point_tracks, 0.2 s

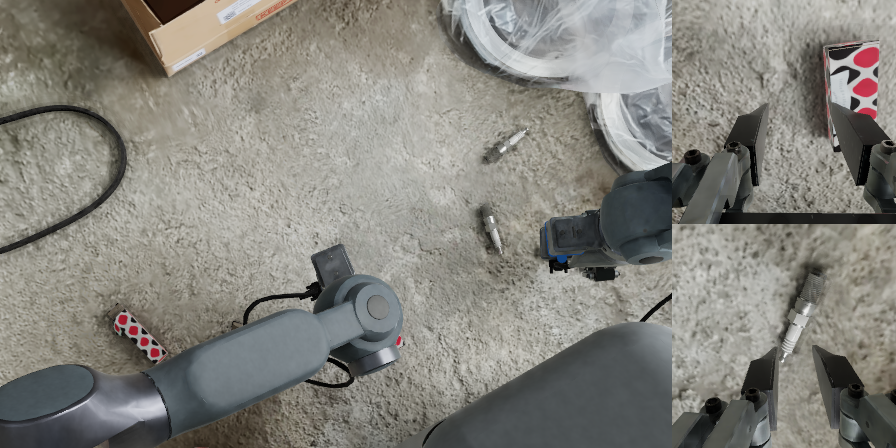R 338 45 1442, 0 17 99, -8 -98 17, 24. L 20 145 1419, -1 15 99, 93 -37 7, 41. Camera 1476, 0 -17 -99
0: (603.1, 243.4, 1.324)
1: (582.9, 272.4, 1.438)
2: (579.3, 241.0, 1.446)
10: (353.2, 326.5, 1.300)
11: (371.2, 322.6, 1.421)
12: (329.8, 339.3, 1.417)

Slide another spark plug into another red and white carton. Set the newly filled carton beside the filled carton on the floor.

0: (602.5, 243.7, 1.324)
1: (581.2, 272.6, 1.438)
2: (579.9, 241.0, 1.446)
10: (329.0, 333.0, 1.299)
11: (350.5, 331.9, 1.419)
12: (307.9, 342.9, 1.416)
